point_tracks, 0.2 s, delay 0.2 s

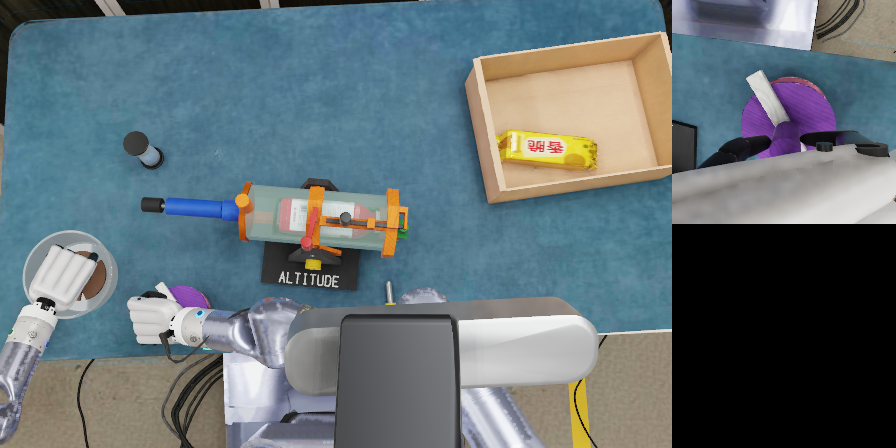R -282 163 1022, 11 15 98, -98 18 8, 25, tips -31 82 144, -33 121 145, -39 82 102, -49 85 83, -67 89 77. L -486 99 1099, 0 17 99, 45 -88 15, 26, tips 38 80 142, 43 121 138, 48 81 97, 58 84 76, 74 85 68. Camera 1124, 0 -17 -99
0: (147.1, 317.1, 0.904)
1: (188.5, 314.1, 1.020)
2: (164.0, 318.3, 1.024)
3: (-0.031, 0.082, 0.144)
4: (-0.033, 0.121, 0.145)
5: (-0.039, 0.082, 0.102)
6: (-0.049, 0.085, 0.083)
7: (-0.067, 0.089, 0.077)
10: (48.8, 270.8, 0.980)
11: (86.0, 265.4, 1.102)
12: (73.4, 287.2, 1.095)
13: (0.038, 0.080, 0.142)
14: (0.043, 0.121, 0.138)
15: (0.048, 0.081, 0.097)
16: (0.058, 0.084, 0.076)
17: (0.074, 0.085, 0.068)

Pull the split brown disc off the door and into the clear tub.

0: (150.1, 316.1, 0.916)
1: (184.0, 314.2, 1.033)
2: (173.3, 316.0, 1.035)
10: (48.8, 270.8, 0.980)
11: (84.1, 268.7, 1.101)
12: (75.3, 283.8, 1.096)
13: (0.038, 0.079, 0.142)
